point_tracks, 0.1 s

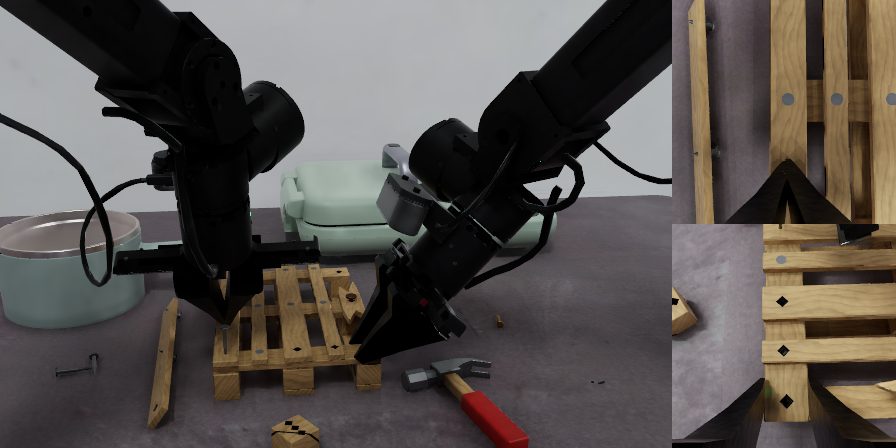R 26 108 577, -66 73 15, -11 -29 95, 25. L -103 86 604, -5 75 67, 99 -5 12, 0. Camera 315, 0 -95 -30
0: (458.6, 246.9, 0.559)
1: (369.3, 357.9, 0.555)
2: (361.5, 333.8, 0.599)
10: (215.2, 219.1, 0.524)
11: (236.2, 315.3, 0.605)
12: (214.4, 316.8, 0.602)

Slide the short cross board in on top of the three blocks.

0: (460.7, 247.5, 0.558)
1: (370.5, 356.0, 0.559)
2: (364.1, 337.4, 0.592)
10: (213.8, 234.8, 0.523)
11: (234.7, 335.2, 0.598)
12: (212.7, 336.5, 0.596)
